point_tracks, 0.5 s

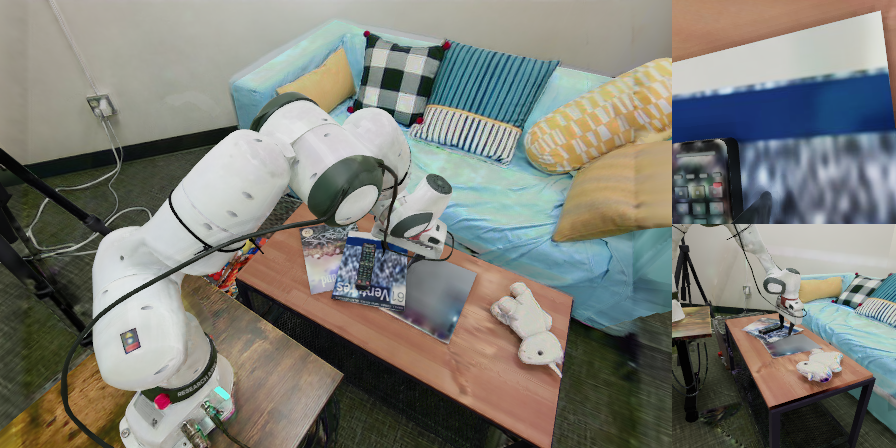R 181 114 1092, -15 62 77, 93 35 -10, 80. Camera 1369, 1 -68 -73
0: (407.2, 237.9, 1.000)
1: (379.9, 255.5, 1.097)
2: (411.0, 267.2, 1.087)

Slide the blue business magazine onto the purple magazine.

0: (382.6, 234.7, 1.006)
1: (356.5, 252.7, 1.100)
2: (387.3, 264.3, 1.093)
